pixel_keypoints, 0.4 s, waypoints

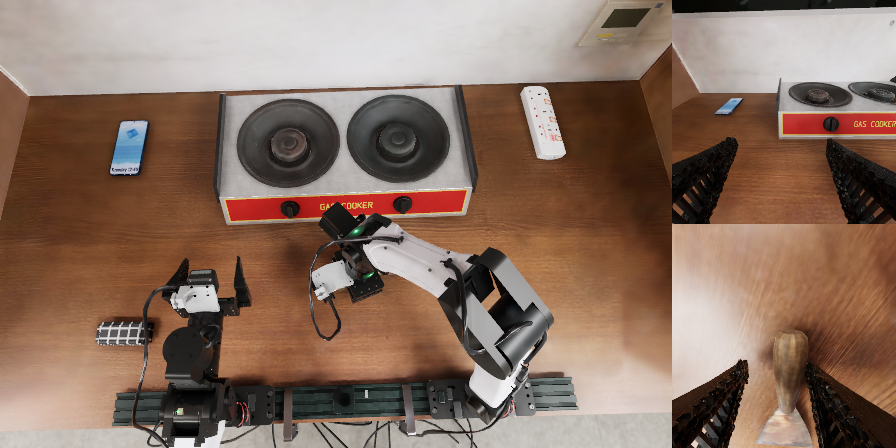R 36 129 890, -11 45 88, -41 -83 38, 54. L -226 74 757, -5 -87 49, 100 -3 4, 94. Camera 899, -1 -36 -93

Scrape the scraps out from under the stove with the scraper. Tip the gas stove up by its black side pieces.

R570543393543589416544530411 L372656502414561503352560504
